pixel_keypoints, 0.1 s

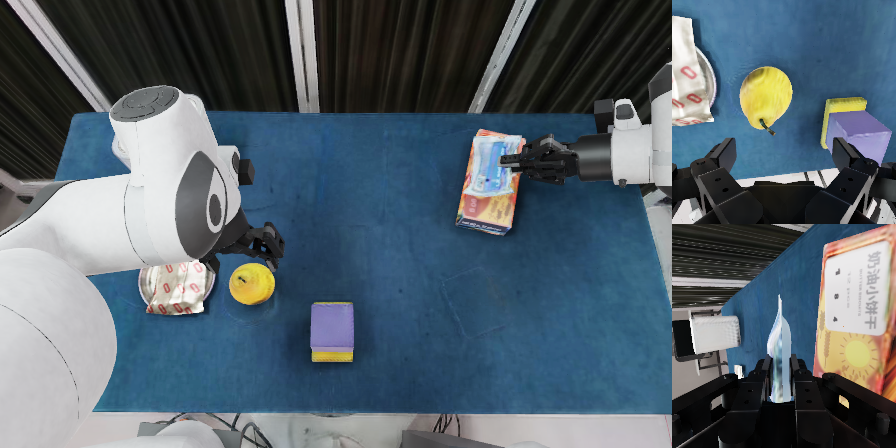R 306 -105 826, -83 1 56, 52 41 75, 14. L -142 65 731, 14 57 81, 99 -5 -14, 85. Camera 865, 0 -36 -93

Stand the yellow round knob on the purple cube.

R753396502675403509679411496 L384499508438562513376564505
